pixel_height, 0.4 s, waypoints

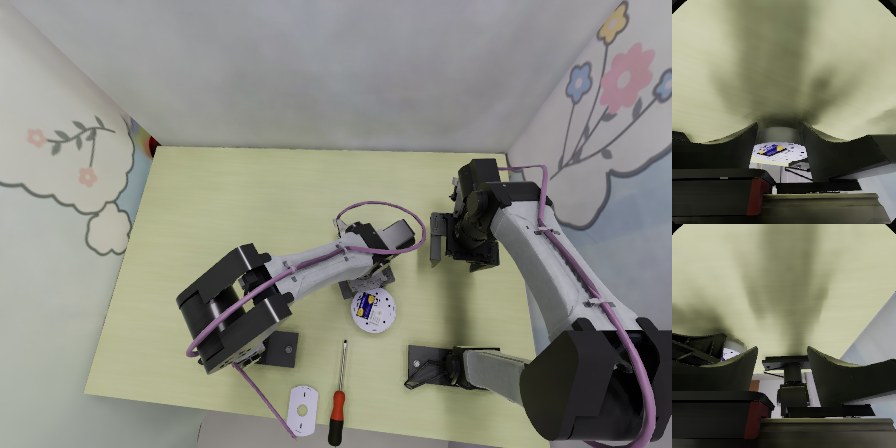R 228 646 131, 1 100 -3, 99 -1 -13, 80. L 37 721 87, -3 100 0, 95 3 32, 71. Camera 736, -4 94 33, 100 5 0

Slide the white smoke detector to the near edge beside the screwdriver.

R456260098503496501501 L380328020500547498499
